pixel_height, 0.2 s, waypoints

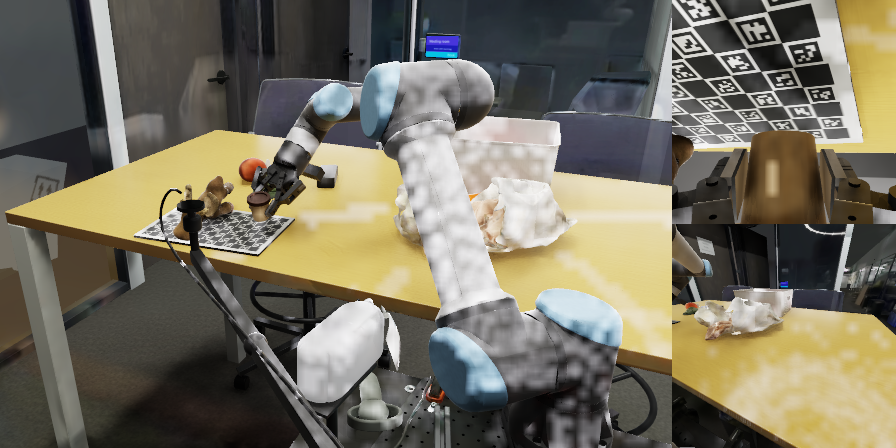R -163 497 1281, -48 68 -56, 80 8 -59, 39. Camera 568, 0 39 92, 100 0 0

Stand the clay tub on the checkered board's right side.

R259217042477514507461
